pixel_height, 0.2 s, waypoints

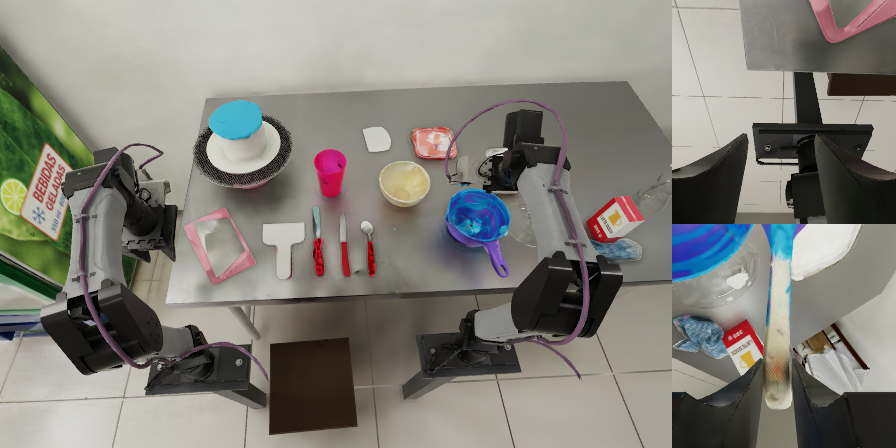R 427 666 523, 30 82 49, 5 -52 85, 20. L -380 710 349, -1 99 13, 100 0 7, 50. Camera 890, 0 86 52, 100 0 0

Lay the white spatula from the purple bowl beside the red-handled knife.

R503183215510505512480 L160255180500500500499
